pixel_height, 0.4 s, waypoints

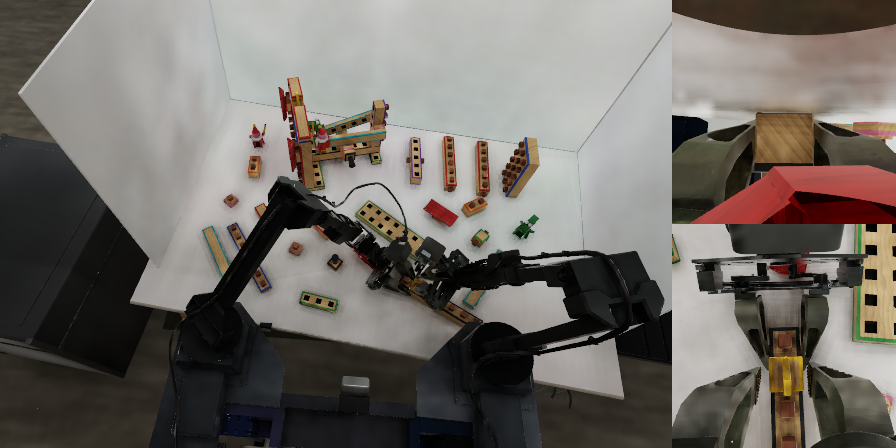R 217 921 367, -42 86 27, 59 3 81, 36. L 201 983 378, 71 50 -50, 55 4 83, 32. Camera 996, 1 87 50, 100 -1 0

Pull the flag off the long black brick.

R420282072500500501499 L410287013500500500468
